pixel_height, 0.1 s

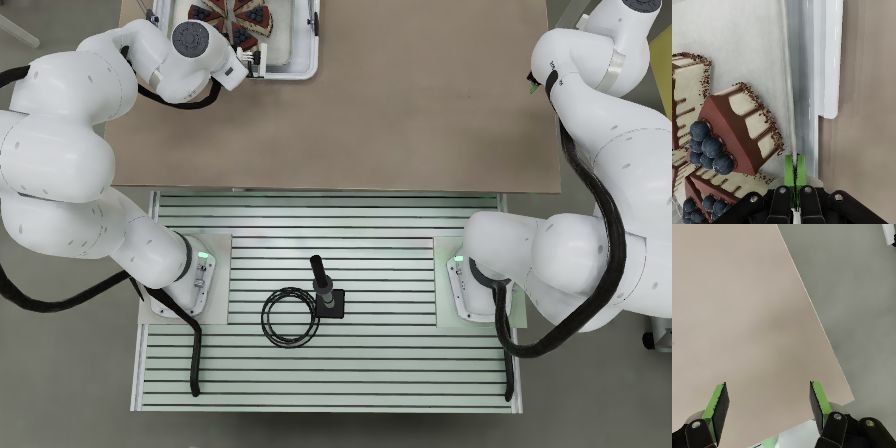R 497 1006 525, 0 100 0, 88 0 -48, 74. L -283 1106 670, 0 92 40, -1 40 -92, 5. Camera 1148, 0 98 21, 100 0 0

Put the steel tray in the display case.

R548096142500500500499 L232065029500500500495
